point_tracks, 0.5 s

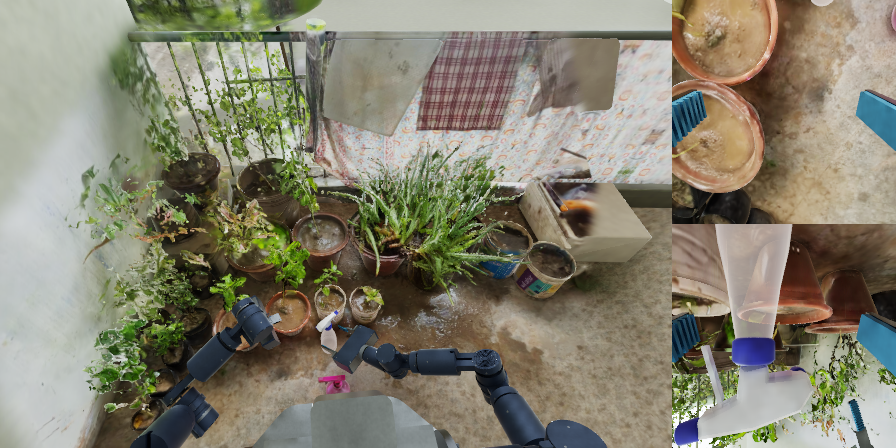R -12 428 1311, -68 -8 73, -62 59 -51, 92. L -226 373 1219, 9 47 88, 48 75 -45, 92. Camera 1458, -2 -66 -75
0: (355.9, 348.2, 1.223)
1: (342.1, 326.3, 1.339)
2: (323.4, 348.7, 1.282)
10: (262.0, 322.7, 1.114)
11: (278.1, 344.6, 1.194)
12: (265.4, 316.3, 1.244)

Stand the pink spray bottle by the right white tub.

0: (363.9, 358.5, 1.185)
1: (337.2, 346.0, 1.281)
2: (332.9, 377.5, 1.209)
10: (263.5, 324.4, 1.114)
11: (279.5, 346.2, 1.194)
12: (266.8, 317.8, 1.245)
